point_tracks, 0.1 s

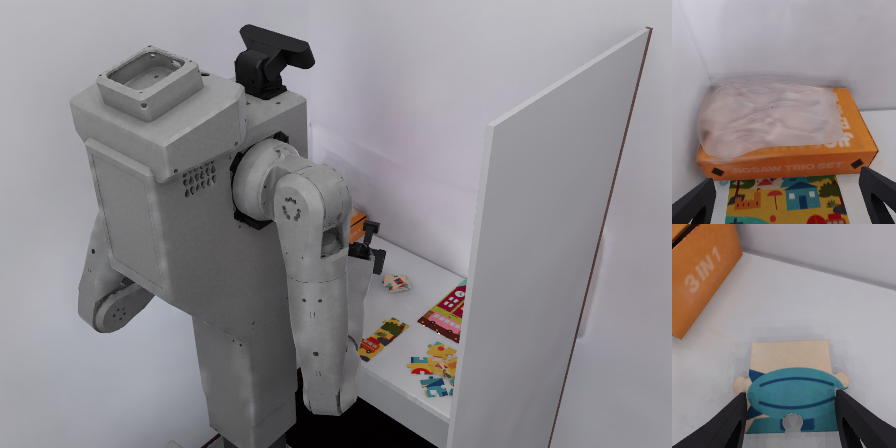R 94 101 2099, 20 7 98, 95 21 -21, 53. L -120 -53 2121, 60 -11 79, 76 38 -52, 89. Camera 1307, 0 -83 -56
0: (362.3, 258.8, 1.982)
1: (357.0, 256.9, 2.107)
2: (382.0, 262.7, 2.091)
10: (265.5, 209.6, 2.026)
11: (308.2, 212.7, 2.093)
12: (280.0, 198.5, 2.149)

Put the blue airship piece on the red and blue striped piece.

0: (370.3, 264.9, 1.957)
1: (366.6, 263.3, 2.081)
2: (387.0, 268.1, 2.069)
10: (265.3, 210.7, 2.027)
11: (308.0, 213.7, 2.094)
12: (279.7, 199.5, 2.151)
